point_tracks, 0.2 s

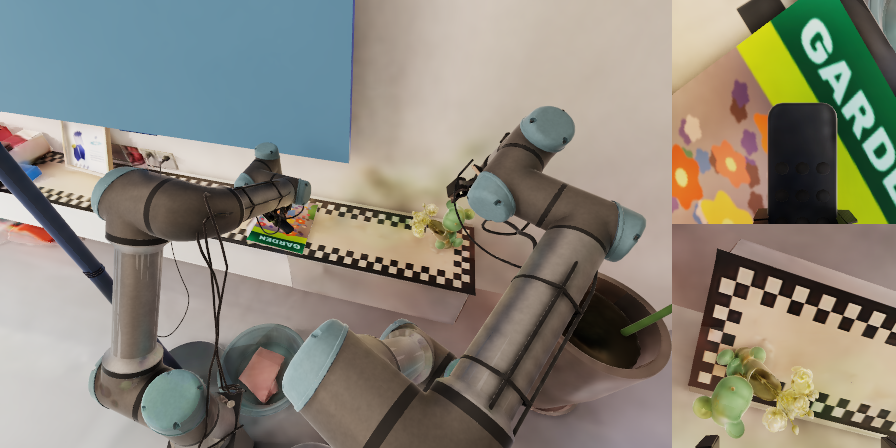R 329 -62 821, -2 28 96, -100 4 -3, 87. L -214 -13 1269, 0 70 72, -73 49 -47, 37. Camera 951, 0 -70 -72
0: (493.4, 178.3, 0.706)
1: (492.0, 197.8, 0.822)
2: (448.8, 199.4, 0.819)
10: (275.2, 196.7, 1.183)
11: (273.3, 224.4, 1.255)
12: (285.5, 217.1, 1.282)

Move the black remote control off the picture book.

0: (493.4, 178.3, 0.706)
1: (492.1, 197.8, 0.822)
2: (448.7, 199.4, 0.819)
10: (274.9, 196.0, 1.181)
11: (277.1, 221.3, 1.262)
12: (281.4, 218.7, 1.272)
